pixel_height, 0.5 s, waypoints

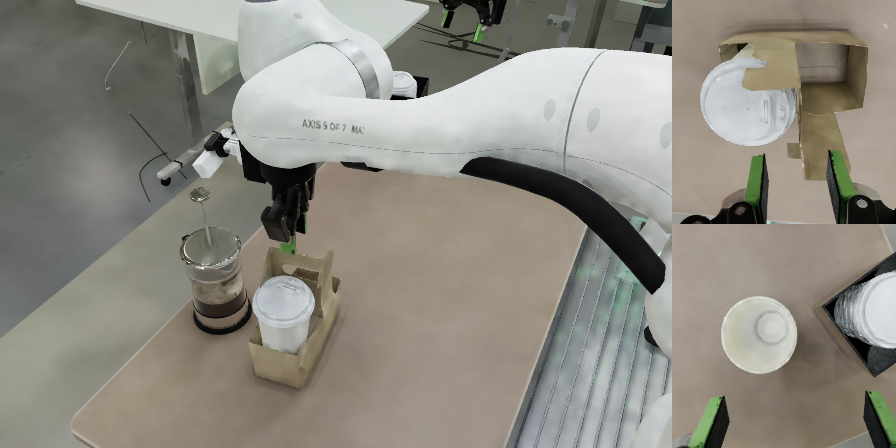R 268 533 1231, -26 95 -20, -63 -1 77, 82. L -60 565 621, 1 100 0, 31 0 95, 40. Camera 824, 0 66 75, 100 0 0

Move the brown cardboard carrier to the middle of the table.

R460032293499498500500 L294236260500500500499
